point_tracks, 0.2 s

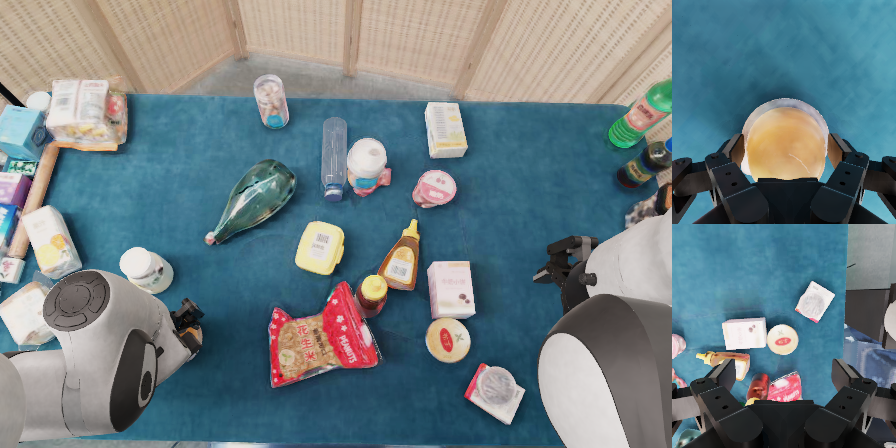R 248 110 518, -3 37 93, -6 93 -37, 85. L -283 205 775, -2 38 93, -72 64 -27, 73. Camera 829, 2 -37 -93
0: (610.2, 295.7, 0.406)
1: (542.6, 274.3, 0.537)
2: (552.8, 364.3, 0.499)
10: (149.3, 329.9, 0.664)
11: (152.8, 359.4, 0.763)
12: (196.2, 322.1, 0.788)

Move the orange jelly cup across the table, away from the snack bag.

10: (149.5, 329.9, 0.664)
11: (150.2, 361.9, 0.761)
12: (199.1, 319.7, 0.790)
